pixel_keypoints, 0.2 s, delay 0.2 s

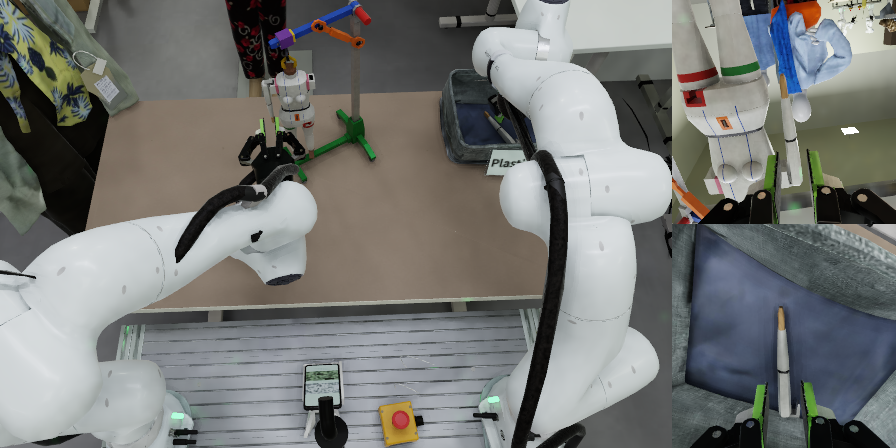R 425 -275 1283, 2 47 88, 88 -42 20, 30. L -137 -205 1057, -12 -89 45, -99 11 -5, 25. Camera 1093, -1 -45 -89

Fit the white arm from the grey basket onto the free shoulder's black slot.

R676306530655358528670348528 L438425500425354500444351500
